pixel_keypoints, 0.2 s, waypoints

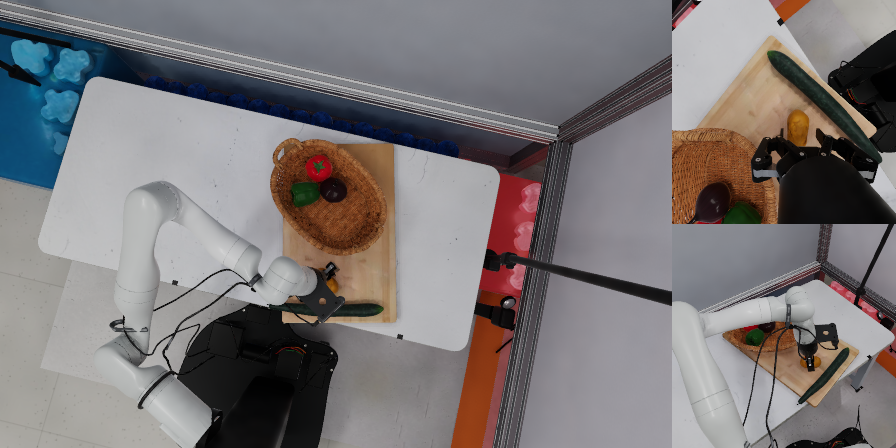R -36 176 1265, 22 14 97, -73 69 6, 73. Camera 1343, 0 -10 -99

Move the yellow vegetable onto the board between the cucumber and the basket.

R477586486499569487475603488
